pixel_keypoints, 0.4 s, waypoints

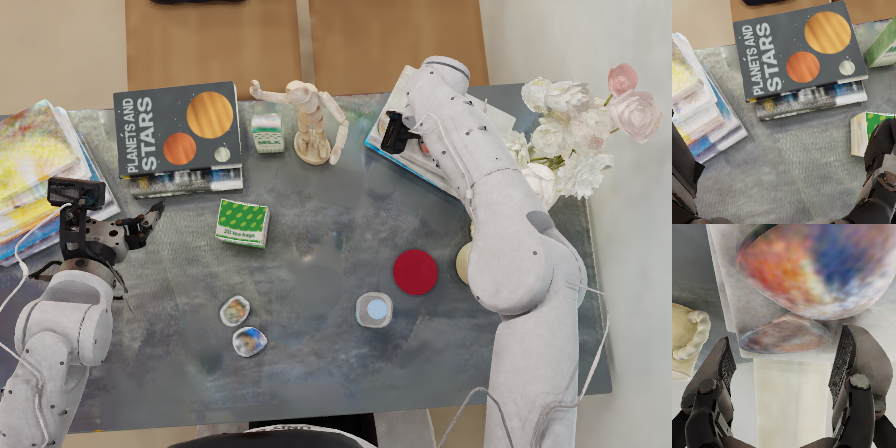R 230 -121 1125, 33 25 91, 32 -94 15, 73. L -334 -40 964, 4 -73 68, 100 9 3, 120. Camera 1183, 1 -15 -99

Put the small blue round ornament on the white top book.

R614351480616429482633354483
